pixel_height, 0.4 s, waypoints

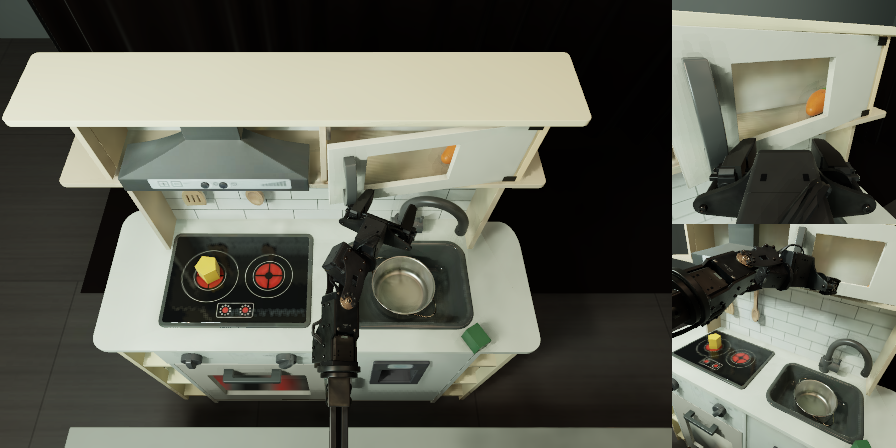R 70 552 350, 42 10 90, 91 -1 -42, 50. Camera 837, 0 86 51, 100 0 0

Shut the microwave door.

R387192282497492502501
